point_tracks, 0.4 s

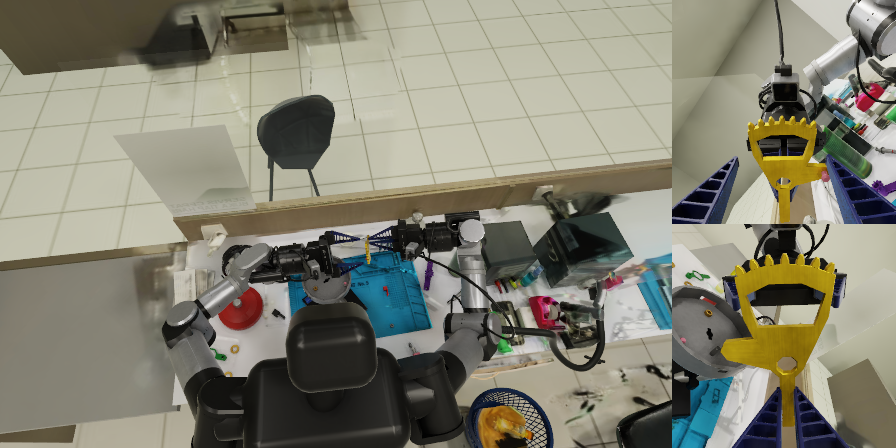R 106 51 1140, -98 11 14, -15 -93 -35, 11. L 64 80 1083, 98 -10 -16, 15 92 35, 75. Camera 1323, -2 -51 -86
0: (411.4, 237.0, 1.124)
1: (371.7, 245.8, 1.146)
2: (370.5, 236.3, 1.135)
10: (317.6, 255.8, 1.102)
11: (360.6, 266.5, 1.100)
12: (356.2, 236.9, 1.066)

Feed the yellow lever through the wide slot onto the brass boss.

0: (411.5, 237.0, 1.124)
1: (371.5, 244.1, 1.144)
2: (370.8, 238.0, 1.137)
10: (321.1, 255.3, 1.101)
11: (364.1, 266.1, 1.100)
12: (359.9, 236.4, 1.066)
